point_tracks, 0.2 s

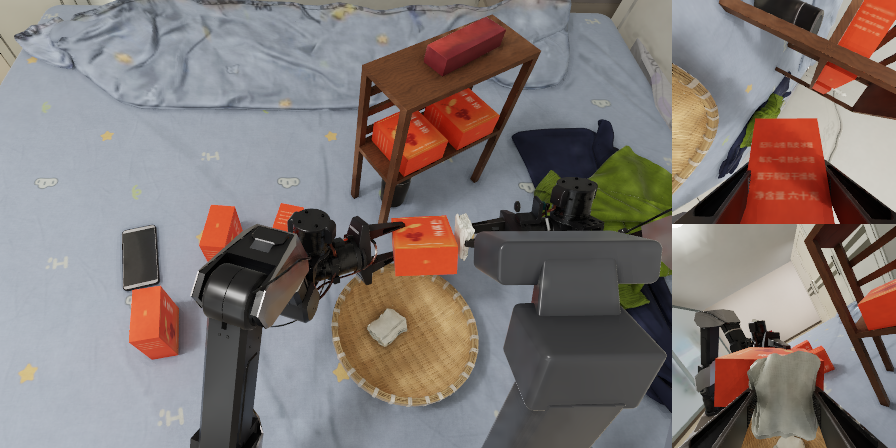R 234 21 759, -100 3 9, 7 -47 88, 42. L 111 28 774, 91 -26 34, -8 -89 -45, 49. Camera 876, 2 -53 -85
0: (539.7, 233.5, 0.748)
1: (472.7, 244.8, 0.732)
2: (465.4, 227.4, 0.787)
10: (337.6, 258.7, 0.733)
11: (397.7, 222.7, 0.759)
12: (398.5, 256.2, 0.789)

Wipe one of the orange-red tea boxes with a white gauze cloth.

0: (526.3, 228.8, 0.774)
1: (459.0, 233.8, 0.776)
2: (457.0, 228.6, 0.794)
10: (337.6, 258.8, 0.733)
11: (397.9, 233.5, 0.768)
12: (398.2, 246.2, 0.780)
